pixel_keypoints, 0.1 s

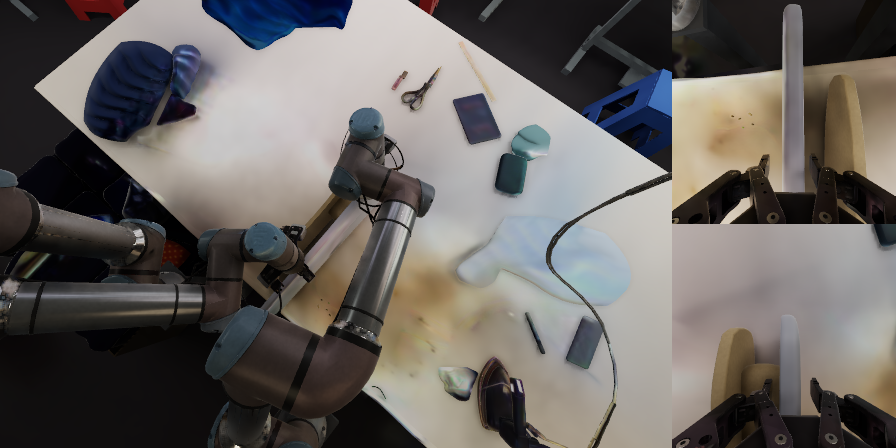R 117 -114 887, 16 34 93, 72 60 -35, 53. L -101 137 858, 16 34 93, -73 -60 34, 54. Camera 974, 0 -21 -98

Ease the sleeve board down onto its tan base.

R535417500533442492540451508 L455554500464561492471571508
